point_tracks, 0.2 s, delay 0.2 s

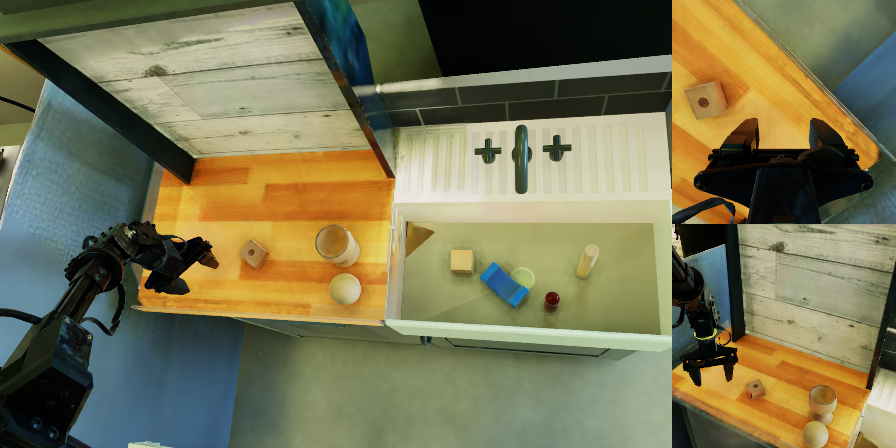R -201 68 776, 31 29 90, -75 66 5, 45. Camera 792, -31 -30 -90
0: (141.7, 251.1, 0.668)
1: (211.9, 257.2, 0.775)
2: (178.2, 286.9, 0.778)

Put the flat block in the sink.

0: (150.7, 246.1, 0.659)
1: (220.4, 252.3, 0.766)
2: (186.7, 283.7, 0.768)
